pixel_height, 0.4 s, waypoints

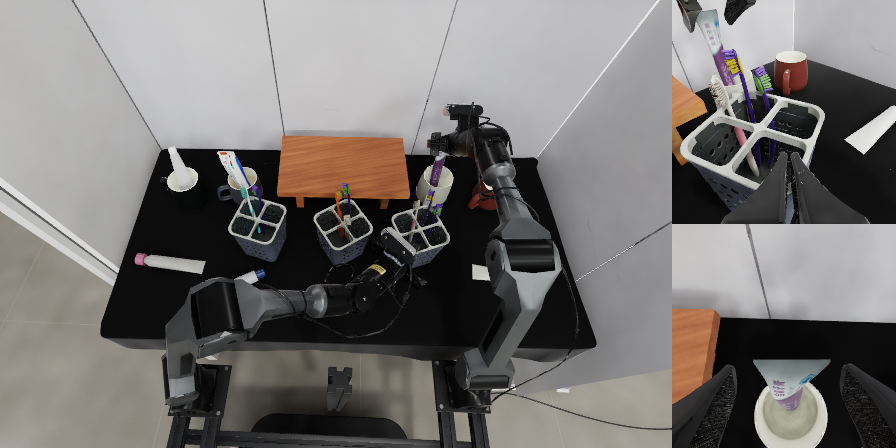R 302 690 640, -4 74 67, 100 3 3, 71. L 193 730 357, 68 34 65, 69 0 -72, 1. Camera 883, 2 87 50, 100 -2 0

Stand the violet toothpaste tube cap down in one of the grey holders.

R444145175498499501499 L411252132501499500501
